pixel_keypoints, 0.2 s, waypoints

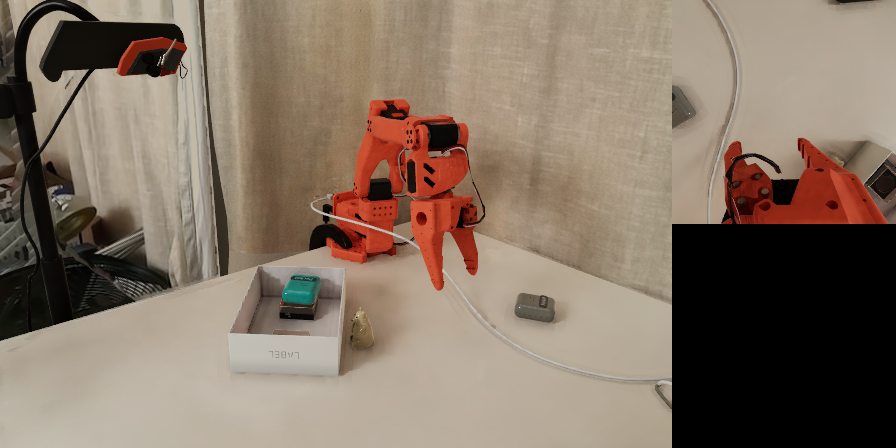R 124 57 632, 6 99 13, -78 13 -62, 51. Camera 364, 0 -93 -36

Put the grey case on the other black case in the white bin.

R658414522678559533652584511
